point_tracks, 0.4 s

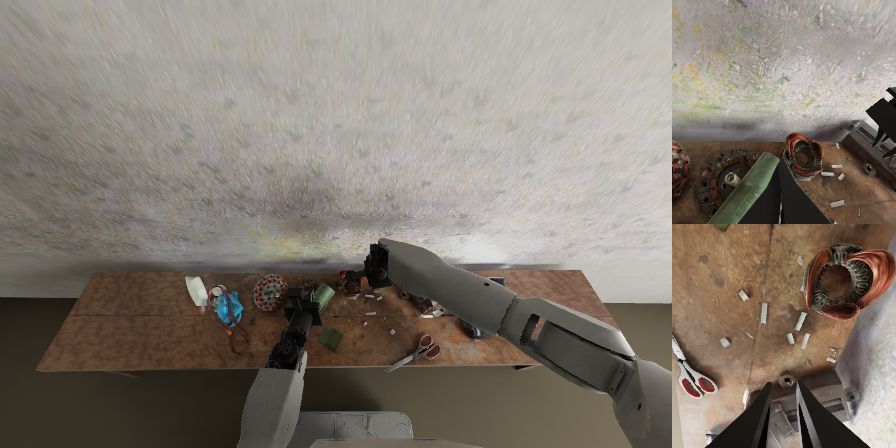R 134 211 901, -1 60 80, -20 -78 59, 19. L -75 217 800, 21 -51 83, 96 -4 -27, 0. Base. Camera 1052, 0 -60 -80
0: (379.0, 268.0, 0.805)
1: (375.7, 289.1, 0.890)
2: (372.5, 279.0, 0.913)
10: (299.4, 326.1, 0.700)
11: (315.0, 293.8, 0.798)
12: (309.0, 293.6, 0.803)
base: (0.000, 0.000, 0.000)

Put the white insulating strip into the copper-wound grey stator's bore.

0: (378.9, 268.1, 0.805)
1: (375.8, 289.3, 0.889)
2: (372.5, 278.9, 0.913)
10: (299.4, 326.1, 0.700)
11: (315.1, 293.8, 0.798)
12: (309.1, 293.6, 0.803)
base: (0.019, 0.004, 0.000)
